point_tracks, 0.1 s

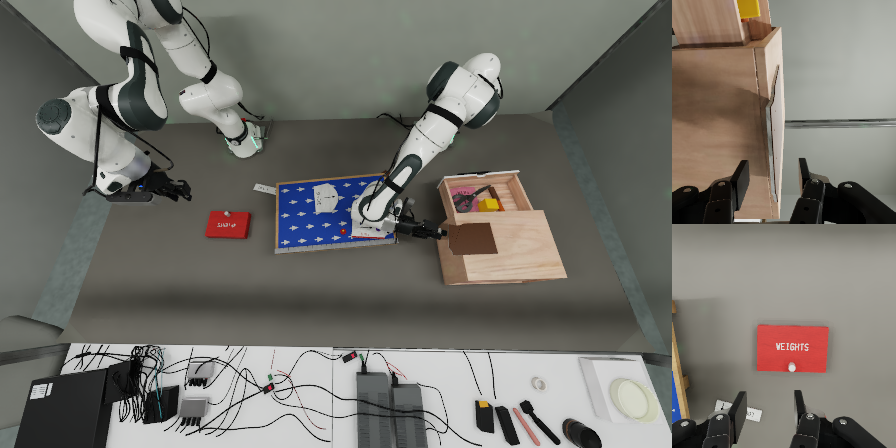R -516 -89 755, 5 33 94, -100 1 4, 43. L 401 42 859, 95 28 -11, -2 -33 -95, 46. Camera 1054, -4 -33 -94
0: (152.9, 178.8, 0.641)
1: (191.1, 197.3, 0.753)
2: (172.8, 197.6, 0.756)
10: (409.9, 226.2, 0.872)
11: (444.9, 232.6, 0.828)
12: (437.6, 237.4, 0.890)

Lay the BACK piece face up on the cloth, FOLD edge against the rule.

0: (152.8, 178.9, 0.642)
1: (191.1, 197.4, 0.753)
2: (172.7, 197.6, 0.756)
10: (410.0, 229.3, 0.866)
11: (445.4, 235.0, 0.820)
12: (438.5, 239.8, 0.881)
